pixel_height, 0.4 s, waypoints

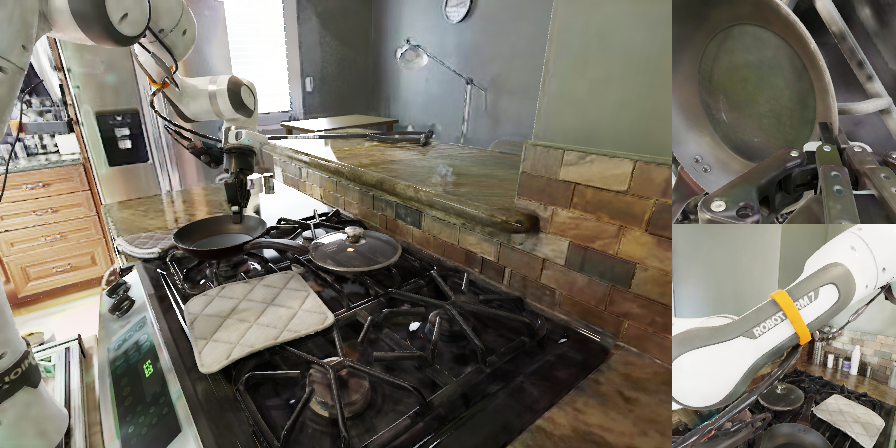R -253 327 862, -3 86 -51, 7 51 86, 4. Camera 422, -1 38 93, 100 4 0

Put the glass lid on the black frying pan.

R237219095500501501526
